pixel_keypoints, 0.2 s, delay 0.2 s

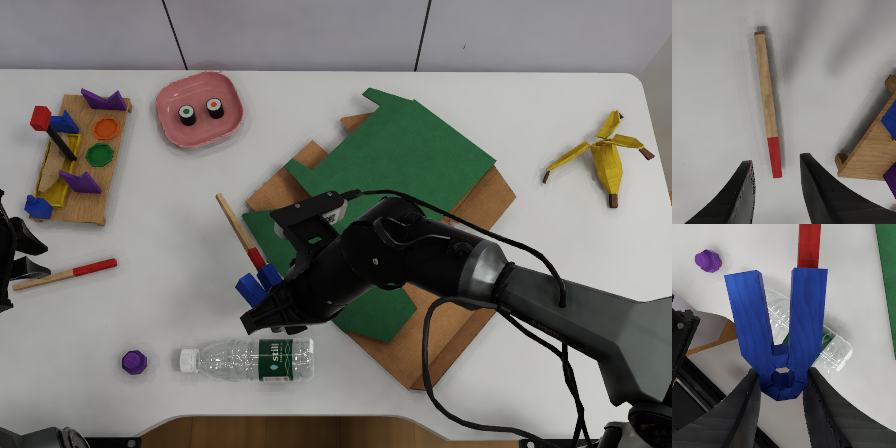R -58 104 694, -45 42 78, 76 -28 59, 26. L -410 51 828, 27 29 92, -27 -89 36, 30. Camera 856, 1 -39 -92

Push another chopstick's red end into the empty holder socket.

R497580500444640511457630489 L146527525212536522215588520
